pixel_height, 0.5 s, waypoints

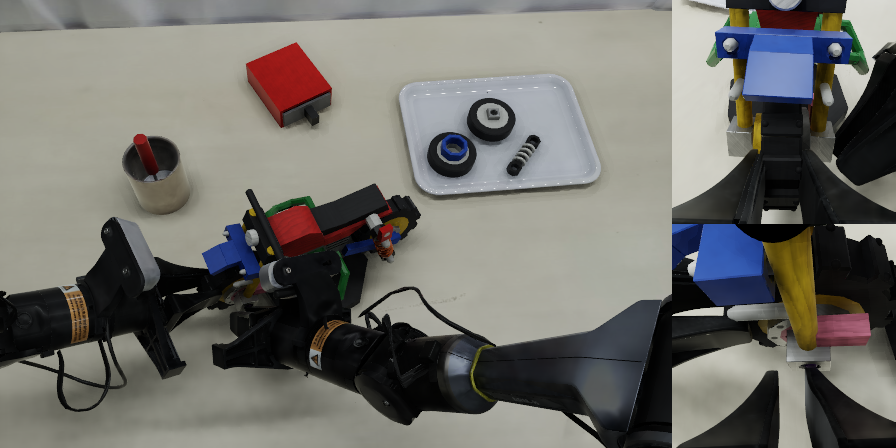R -72 663 235, -67 62 42, 74 51 43, 14. L -120 643 264, 75 51 42, 48 2 -88, 21. Camera 737, 3 88 47, 100 -4 0

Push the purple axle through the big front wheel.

R251325077502502502501 L205289095500501499479
